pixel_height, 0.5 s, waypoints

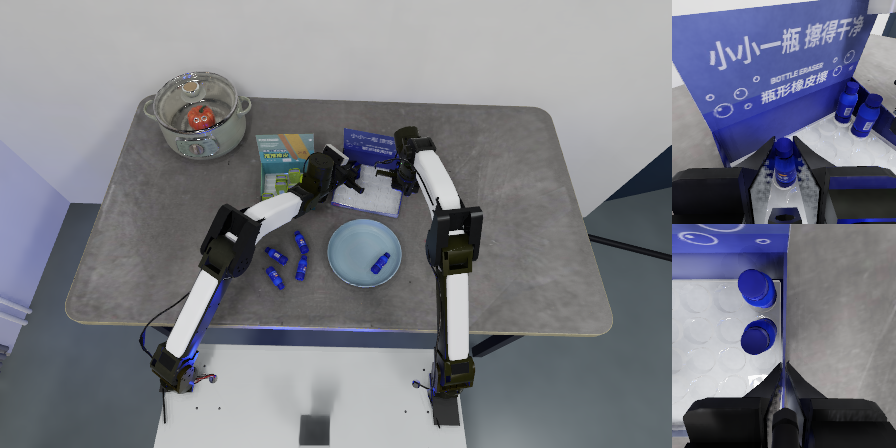R 210 942 615, 5 98 20, 97 0 -24, 2. L 75 911 676, 63 36 68, 73 1 -68, 15. Camera 981, 2 88 47, 100 -2 0

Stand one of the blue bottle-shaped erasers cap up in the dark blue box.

R403190039500500500499 L356166069500500500515
